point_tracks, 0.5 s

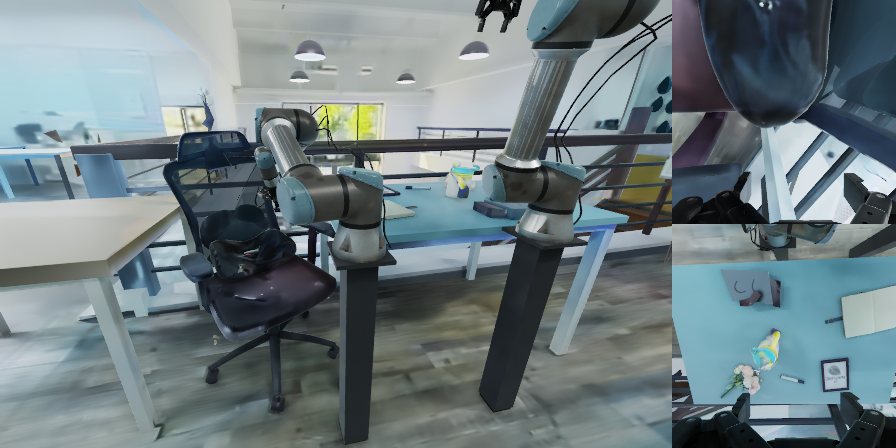R 558 -689 961, -3 80 60, -98 9 -16, 87. L -277 -72 1405, 15 72 68, -72 -40 57, 88. Camera 350, 0 -94 -34
0: (504.5, -11.5, 0.889)
1: (504.1, 33.1, 0.970)
2: (477.7, 32.4, 0.953)
10: (276.6, 192.1, 1.324)
11: (277.3, 206.7, 1.436)
12: (289.7, 214.2, 1.374)

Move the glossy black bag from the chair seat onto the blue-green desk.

0: (504.4, -11.5, 0.890)
1: (504.2, 33.2, 0.970)
2: (477.5, 32.4, 0.953)
10: (275.8, 203.5, 1.349)
11: (276.6, 217.9, 1.458)
12: (288.7, 225.1, 1.394)
